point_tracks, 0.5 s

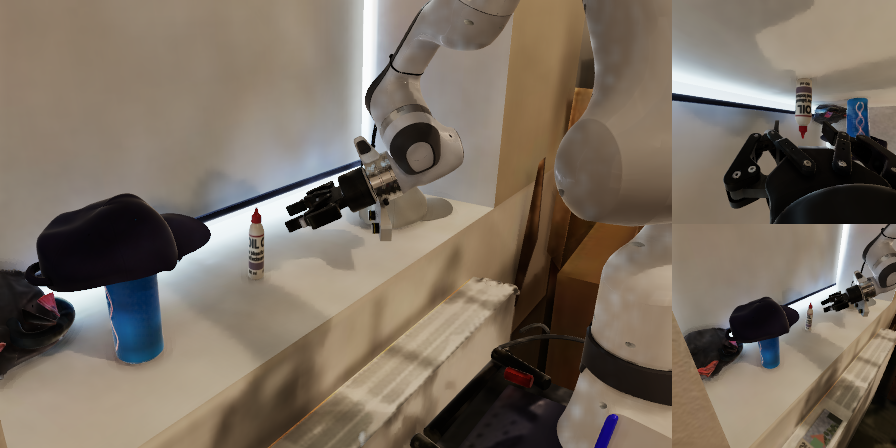R -89 -9 1111, -91 39 11, 5 38 -92, 75. Camera 497, 0 -94 -35
0: (347.1, 194.2, 1.097)
1: (290.0, 210.2, 1.155)
2: (288.6, 228.8, 1.067)

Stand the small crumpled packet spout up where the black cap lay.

0: (363.8, 176.4, 1.075)
1: (304.3, 195.4, 1.129)
2: (305.4, 211.6, 1.041)
